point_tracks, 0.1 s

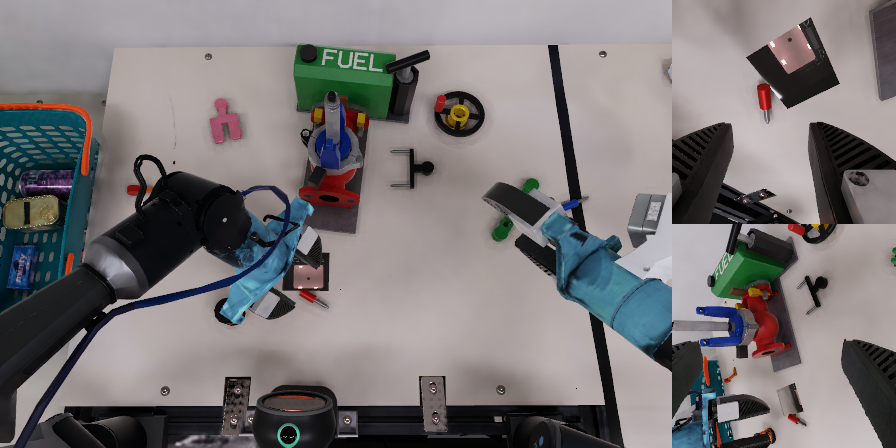R 199 -3 528, -43 -50 75, 58 49 65, 93. L -51 78 639, 30 36 88, 52 -83 17, 52. Camera 709, -1 -28 -96
0: (604.0, 285.5, 0.438)
1: (494.5, 195.1, 0.491)
2: (527.9, 244.8, 0.565)
10: (259.6, 253.9, 0.533)
11: (312.6, 258.8, 0.645)
12: (284.4, 303.7, 0.633)

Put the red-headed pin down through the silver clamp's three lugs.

0: (603.2, 283.7, 0.439)
1: (493.4, 194.5, 0.493)
2: (526.4, 244.9, 0.567)
10: (255.8, 251.7, 0.539)
11: (304.7, 258.5, 0.653)
12: (277.2, 304.3, 0.637)
